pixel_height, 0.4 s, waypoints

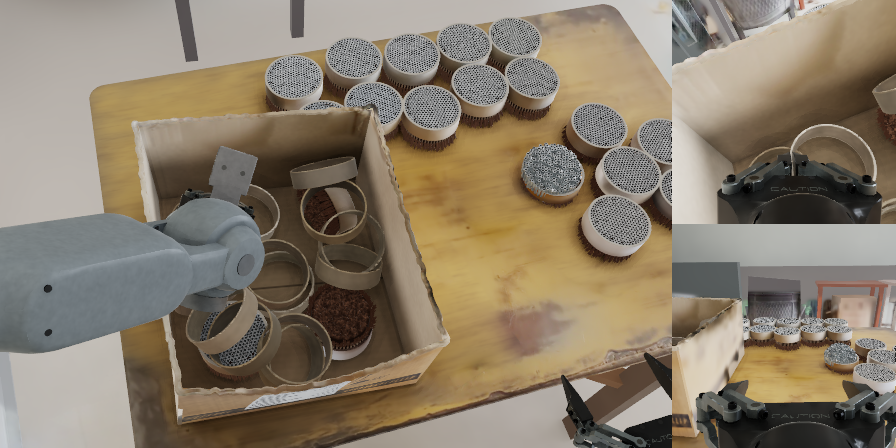R 335 707 254, -25 28 93, 96 -1 27, 101. L -117 809 515, -10 75 66, 96 25 -13, 4. Camera 870, 5 86 51, 100 -6 0

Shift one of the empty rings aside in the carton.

L219202056501500500496
